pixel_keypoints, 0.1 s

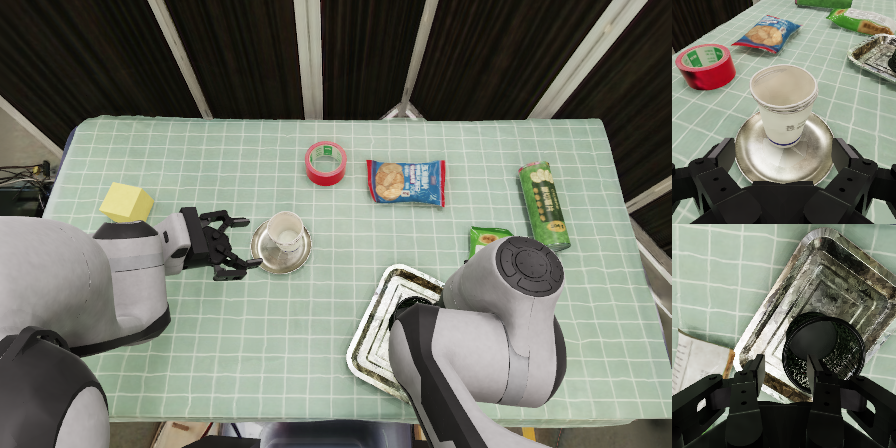R 196 166 703, -1 38 93, -99 11 -6, 38. L -175 38 810, 76 -7 65, 37 87 -34, 85. Camera 852, 1 -37 -93

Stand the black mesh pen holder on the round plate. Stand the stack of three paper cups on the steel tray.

R623619535618635529590639530 L379531530440555528426492527
